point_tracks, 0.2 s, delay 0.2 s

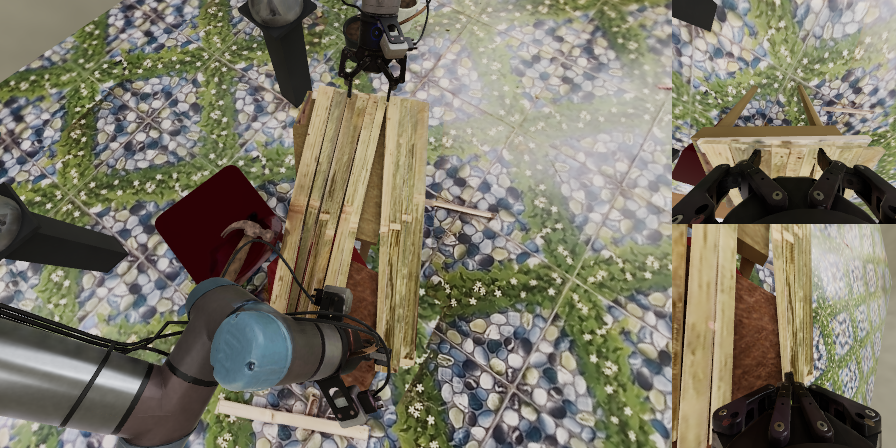R 73 231 527, 55 33 76, 81 0 -59, 0. L 80 -307 692, -5 70 71, 99 15 -8, 88. Camera 600, -3 -28 -96
0: (340.6, 348.0, 0.435)
1: (370.6, 346.5, 0.533)
2: (380.1, 349.2, 0.521)
10: (375.8, 42.2, 0.607)
11: (390.7, 101.4, 0.688)
12: (347.0, 96.5, 0.697)

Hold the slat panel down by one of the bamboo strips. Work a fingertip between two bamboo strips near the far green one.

0: (355.8, 349.7, 0.437)
1: (383.2, 347.9, 0.534)
2: (393.0, 350.7, 0.523)
10: (375.8, 42.4, 0.609)
11: (390.5, 101.3, 0.691)
12: (346.9, 96.4, 0.699)
